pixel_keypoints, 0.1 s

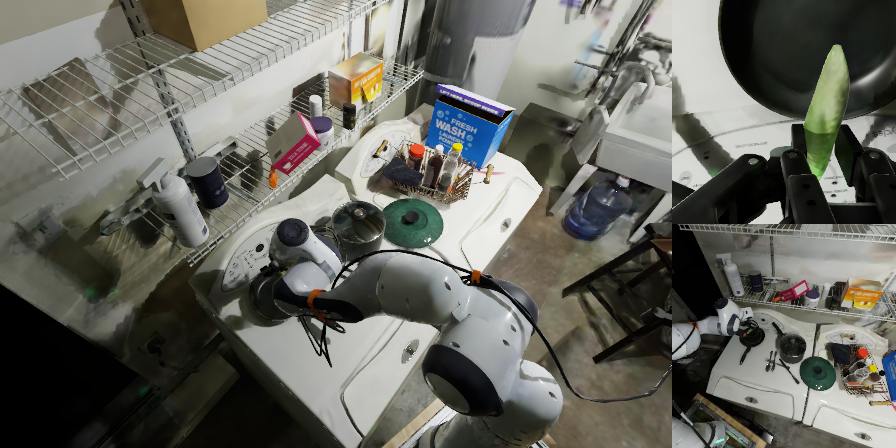R -171 133 1050, -23 34 91, -80 47 -38, 21. Camera 1056, 0 -62 -78

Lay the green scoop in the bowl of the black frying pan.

R452568536450577529446581538
